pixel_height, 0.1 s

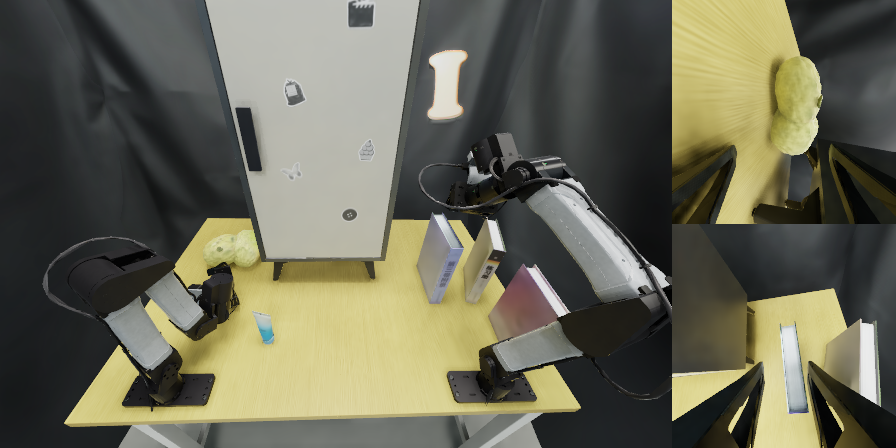R 326 376 566, -3 71 70, 99 11 -8, 47. L -362 665 557, -27 30 91, -8 -95 29, 98. Camera 723, 0 61 79, 100 0 0

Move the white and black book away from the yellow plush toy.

R453192388518497505499 L226278058
